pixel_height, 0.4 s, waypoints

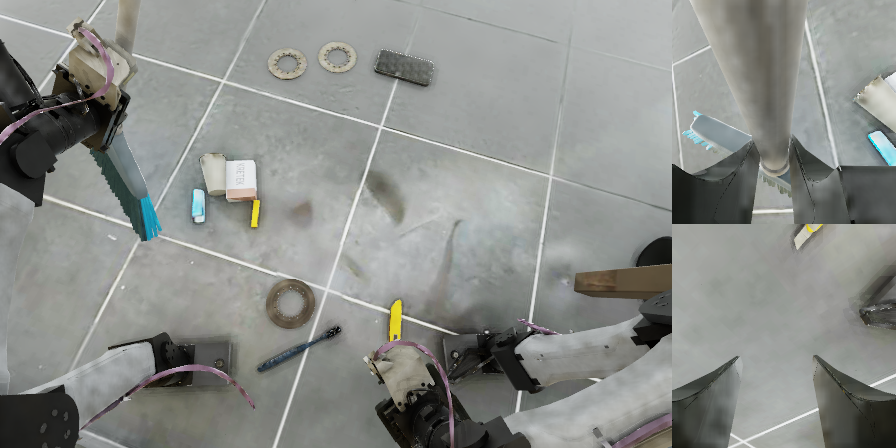R 145 620 -112, -15 97 20, 82 0 58, 52. L -336 479 347, 17 55 82, 77 44 -46, 21. Camera 737, 2 95 32, 100 -2 0

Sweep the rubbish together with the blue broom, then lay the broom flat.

R419418118500501501501 L112105266502496495479
